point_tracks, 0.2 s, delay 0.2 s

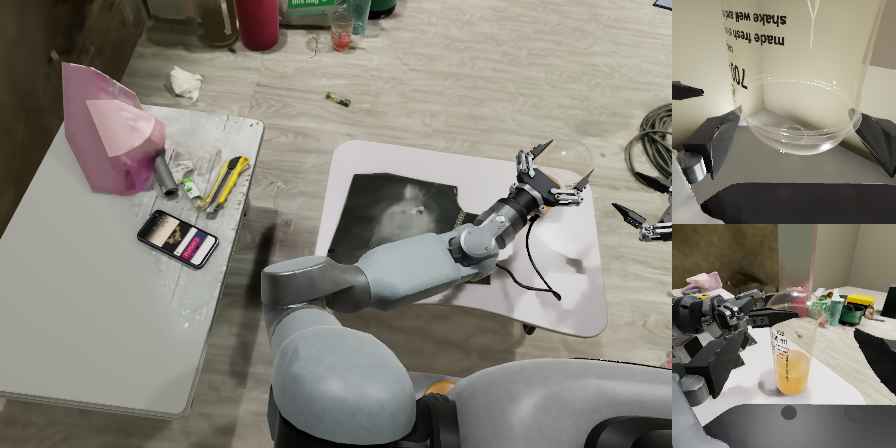R 543 -67 909, -74 -59 33, 68 -64 37, 92. L 464 -135 951, 74 -64 21, -67 -67 31, 91. Camera 923, 5 -46 -88
0: (688.1, 226.1, 0.870)
1: (611.6, 206.9, 0.888)
2: (638.7, 170.5, 0.930)
10: (532.5, 193.3, 0.926)
11: (549.8, 137.5, 0.968)
12: (596.5, 173.4, 0.934)

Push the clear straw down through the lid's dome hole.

0: (688.0, 226.1, 0.870)
1: (611.6, 206.9, 0.888)
2: (638.7, 170.6, 0.930)
10: (528.6, 196.1, 0.907)
11: (546.2, 139.1, 0.950)
12: (594.0, 176.0, 0.915)
